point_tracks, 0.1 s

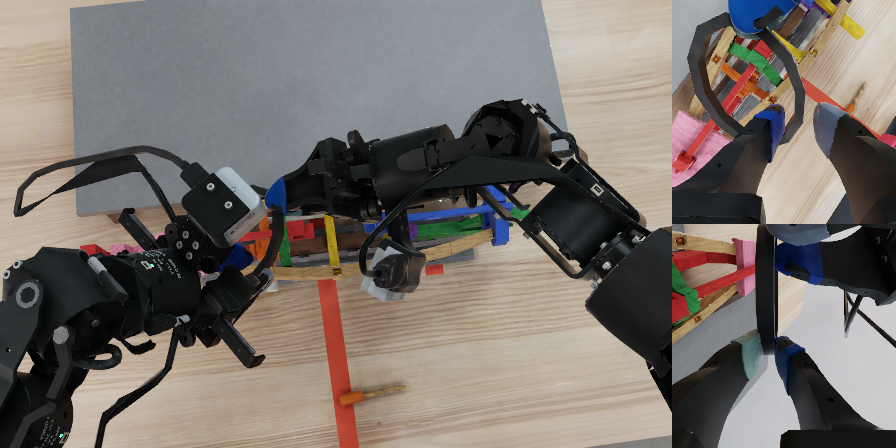R -50 -19 667, -89 20 42, -44 -7 -90, 9. L -68 39 662, 54 -7 84, 66 65 -37, 19. Camera 824, 0 -26 -97
0: (407.2, 170.0, 0.616)
1: (285.6, 203.2, 0.680)
2: (268.0, 200.0, 0.653)
10: (151.6, 289.2, 0.560)
11: (270.4, 285.7, 0.654)
12: (241.6, 254.7, 0.669)

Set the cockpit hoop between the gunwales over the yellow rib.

0: (407.2, 170.0, 0.616)
1: (282.9, 202.7, 0.676)
2: (270.9, 200.5, 0.658)
10: (157.6, 287.1, 0.565)
11: (267.9, 276.9, 0.662)
12: (253.3, 261.0, 0.669)
